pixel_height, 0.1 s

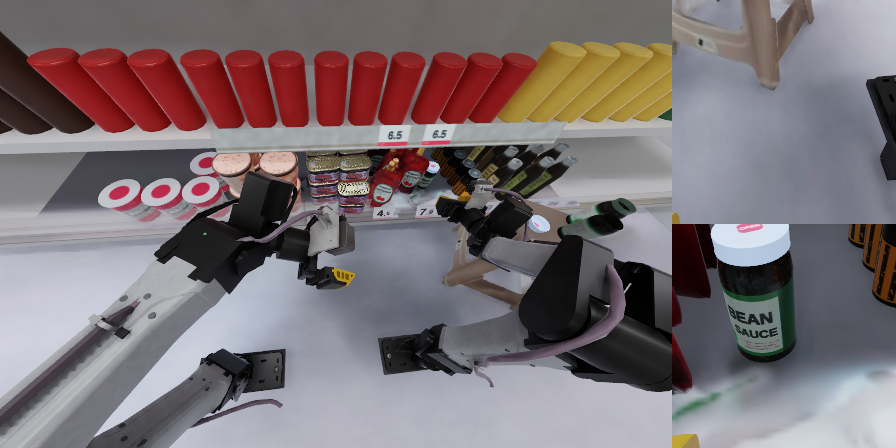R 398 482 370, -6 35 94, 100 4 5, 61. L 37 350 124, 90 43 -2, -1 -1 -100, 69. Camera 572, 3 87 48, 100 -4 0

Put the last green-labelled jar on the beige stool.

R448190097505483498501 L348255222500500500500
